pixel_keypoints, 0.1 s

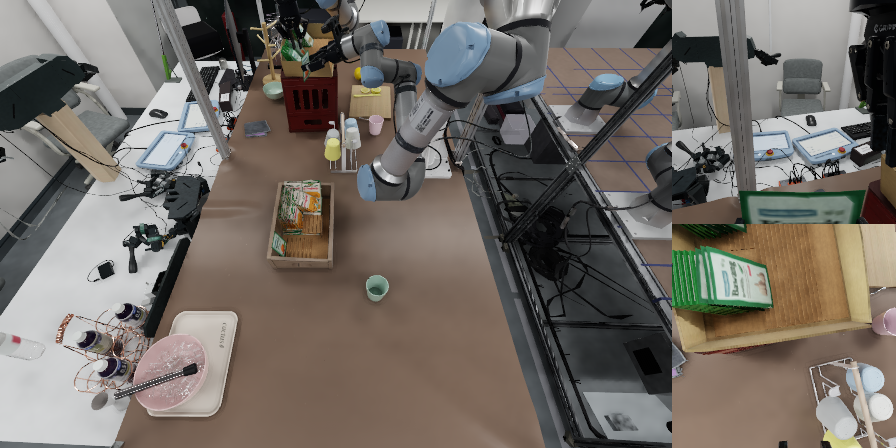R -154 -710 1145, 15 52 84, 97 8 -22, 24. L -112 -614 1102, -85 3 52, 30 -78 54, 75. Camera 1013, -1 -57 -82

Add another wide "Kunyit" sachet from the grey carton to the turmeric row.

R462181427460237432472239433 L497245500474256494467268507
